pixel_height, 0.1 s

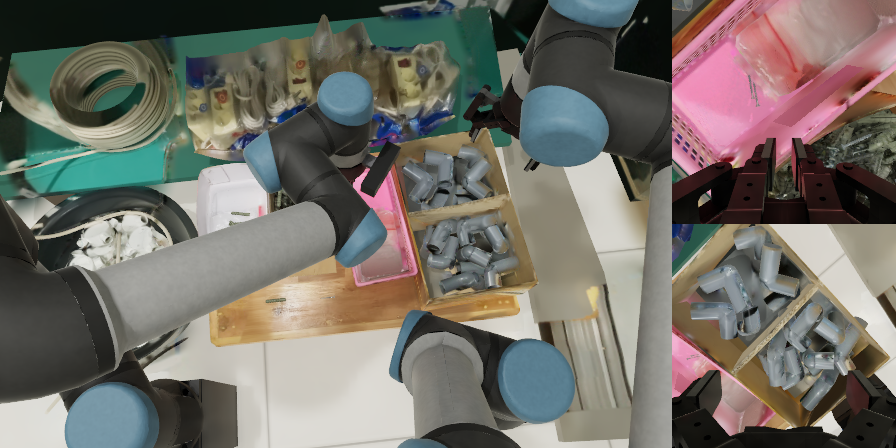R 248 627 370, 0 100 -1, 82 -1 -57, 85. L 5 805 389, -1 100 0, -49 0 -87, 13. Camera 933, -1 93 37, 100 1 0

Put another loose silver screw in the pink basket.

L315200127501517499500
